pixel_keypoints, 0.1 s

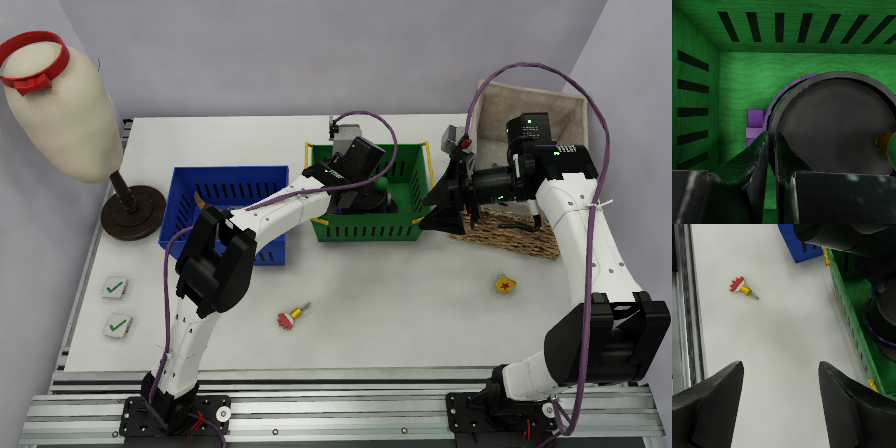R 157 -23 805, -91 11 40, 21 -71 67, 52. L 17 -82 1047, -1 -30 95, 100 -2 0, 5. Camera 941, 0 -53 -85

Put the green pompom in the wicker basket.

L509457477512436479503436479
